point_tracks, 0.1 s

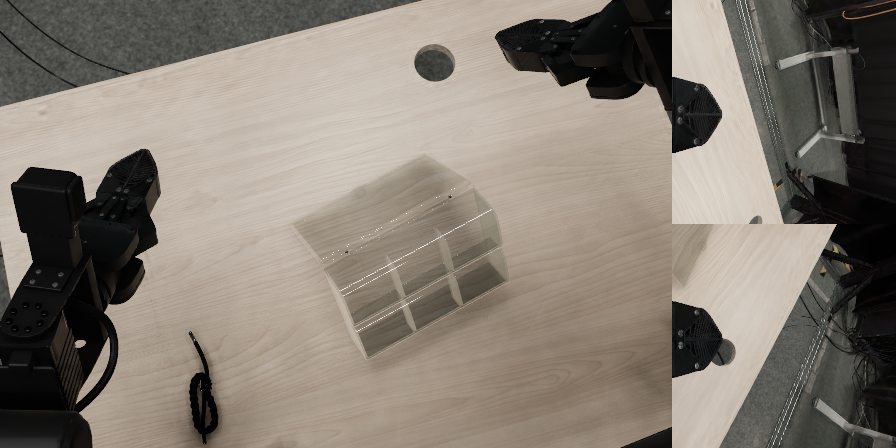R 180 -187 872, -58 -20 79, 63 -73 28, 0. L -188 -56 838, 16 -66 73, 99 12 -11, 0. Camera 956, 0 -27 -96
0: (612.5, 44.0, 0.777)
1: (507.9, 46.4, 0.869)
2: (519.2, 33.2, 0.874)
10: (98.1, 250.6, 0.751)
11: (152.8, 167.5, 0.837)
12: (133.0, 165.2, 0.839)

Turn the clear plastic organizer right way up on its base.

0: (619.4, 53.2, 0.781)
1: (512.6, 65.4, 0.872)
2: (522.1, 51.5, 0.878)
10: (110.8, 264.3, 0.747)
11: (171.6, 186.8, 0.838)
12: (152.2, 183.5, 0.840)
